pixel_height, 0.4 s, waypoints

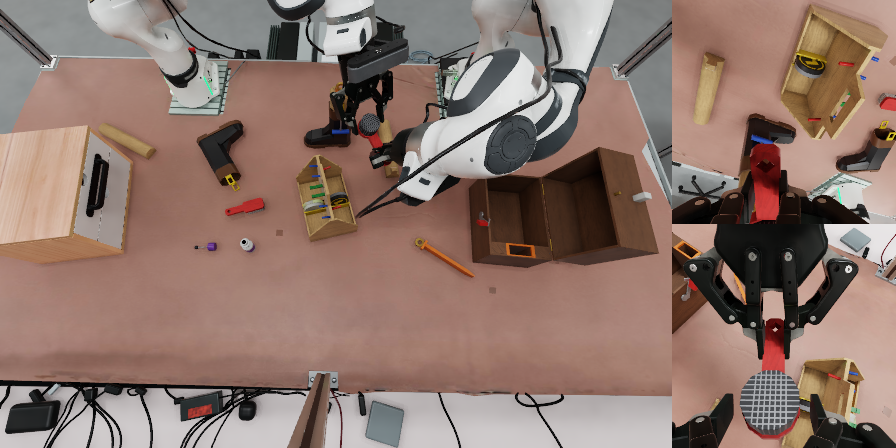R 74 568 435, 22 87 -43, -86 -3 -50, 68. L 104 588 382, -31 81 50, -86 -2 -50, 23. Camera 936, 0 95 32, 100 0 0

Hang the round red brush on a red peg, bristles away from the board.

R357097425501500501501 L381147359499501502478
